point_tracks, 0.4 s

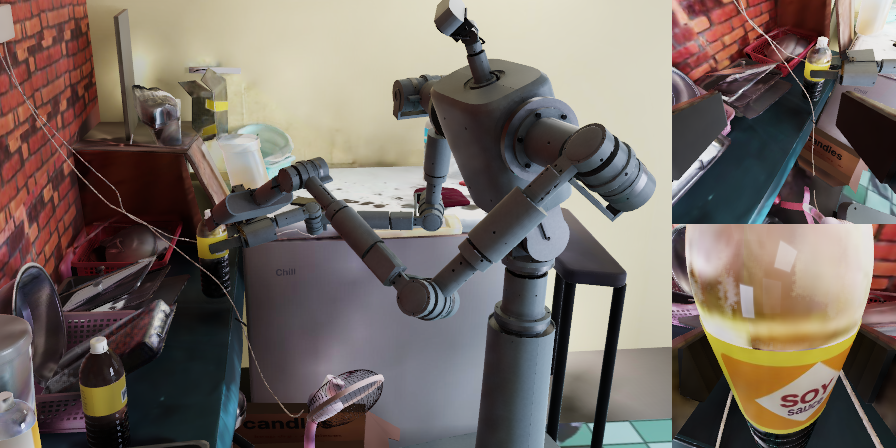R -352 54 2057, -93 31 -22, -32 -33 89, 72. L -246 -9 1671, -50 26 83, 81 -20 55, 88. Base. Head -29 49. Camera 930, 0 -94 -34
0: (252.1, 229.8, 2.084)
1: (214.6, 248.9, 2.016)
2: (209.2, 237.3, 2.098)
10: (250.3, 205.8, 1.572)
11: (249.7, 215.6, 1.701)
12: (207.9, 225.0, 1.641)
base: (0.000, 0.000, 0.000)
head: (-0.507, 0.854)

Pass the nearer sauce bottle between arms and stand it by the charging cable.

0: (252.4, 232.9, 2.086)
1: (214.6, 251.4, 2.025)
2: (209.9, 241.1, 2.096)
10: (250.2, 205.9, 1.572)
11: (249.7, 215.6, 1.701)
12: (208.0, 225.0, 1.642)
head: (-0.505, 0.855)
